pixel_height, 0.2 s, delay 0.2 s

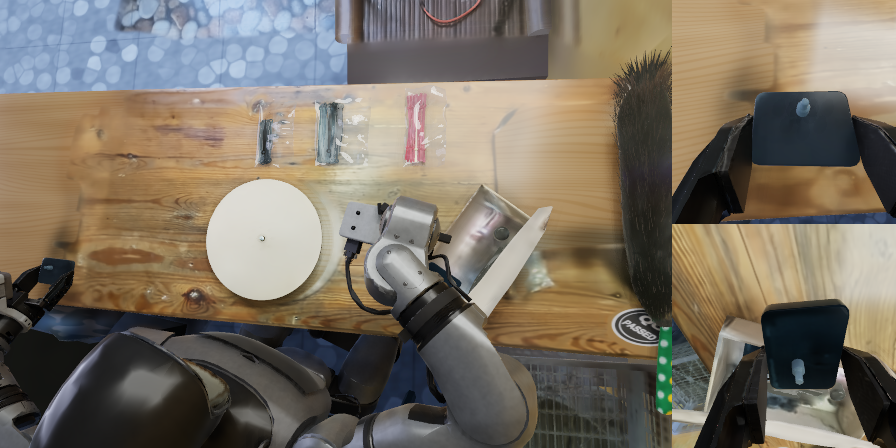R -5 614 50, 0 100 -2, 30 1 95, 46. L -633 645 10, 10 65 75, 99 -1 -12, 62. Camera 708, -18 97 13, 98 19 0

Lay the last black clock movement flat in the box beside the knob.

R431246101501513500484 L051273065501500500482
